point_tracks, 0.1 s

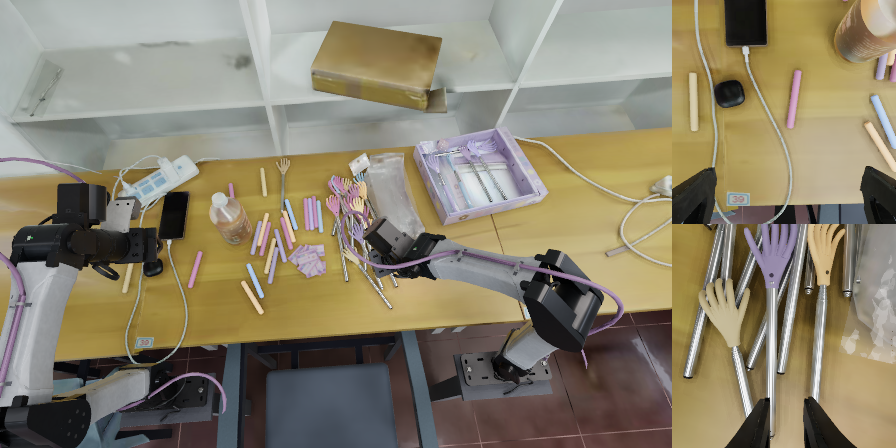R 118 84 945, -17 5 98, 92 -36 18, 16. L -416 49 783, 0 8 100, 100 -6 0, 74. Camera 974, -2 -47 -88
0: (397.3, 258.4, 0.827)
1: (375.4, 259.2, 0.942)
2: (388.2, 253.9, 0.948)
10: (104.6, 245.6, 0.664)
11: (162.3, 245.7, 0.783)
12: (117.9, 248.2, 0.783)

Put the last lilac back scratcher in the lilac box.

0: (389.8, 266.8, 0.854)
1: (370.1, 266.7, 0.969)
2: (382.7, 261.5, 0.975)
10: (104.5, 245.5, 0.664)
11: (162.2, 245.6, 0.783)
12: (118.1, 248.1, 0.783)
